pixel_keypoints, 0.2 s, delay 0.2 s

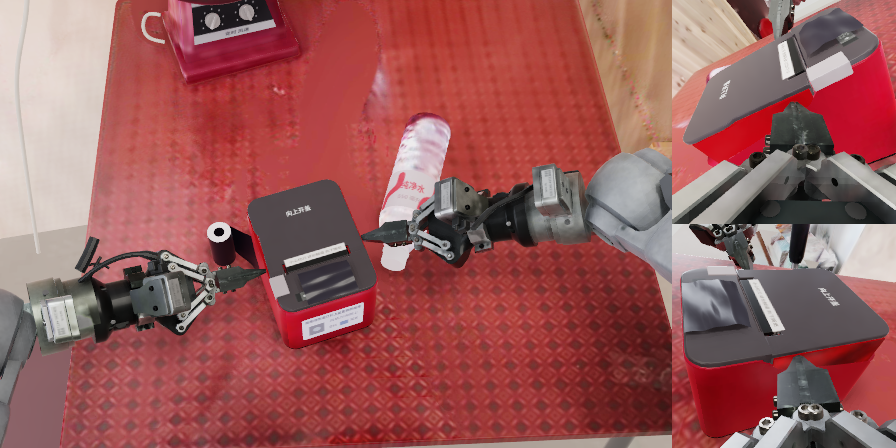R 34 16 960, -91 14 39, -3 -96 28, 0. L -84 54 939, 90 -19 39, 21 98 0, 0. Camera 914, 0 -53 -85

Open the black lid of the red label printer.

R620478483517514479518492484 L320578482429555478425530484
